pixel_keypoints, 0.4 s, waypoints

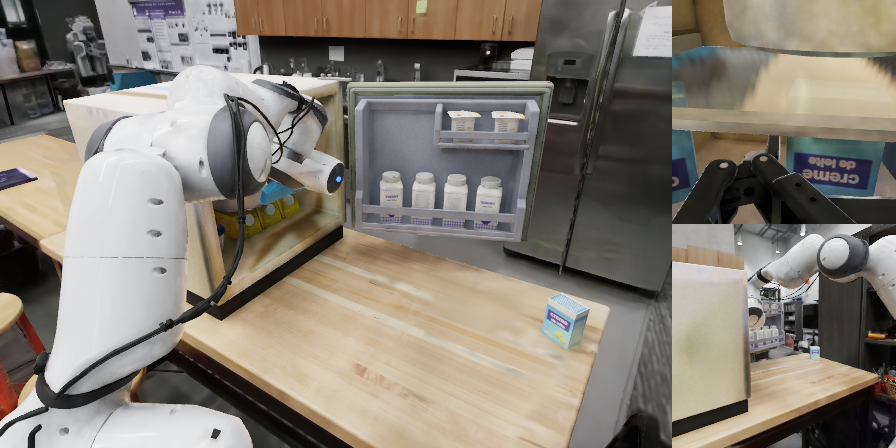R -247 -205 1127, -74 -33 59, -68 34 -65, 73. Camera 622, -4 -90 -44

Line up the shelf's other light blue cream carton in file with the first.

R452396464434374466407385471
